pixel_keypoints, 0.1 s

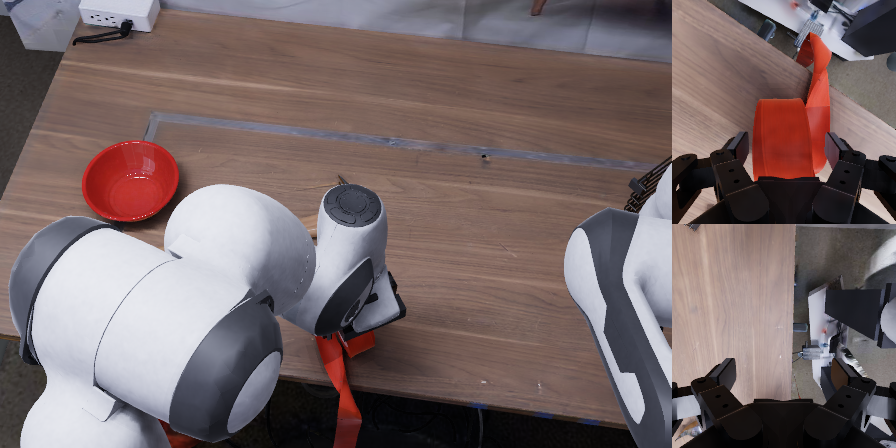R 345 106 1013, -3 51 86, -14 85 -51, 85. L 21 148 1263, 0 52 85, -91 35 -21, 67. Camera 1241, 0 -51 -86

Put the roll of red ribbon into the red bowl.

L516592506501652510528635503
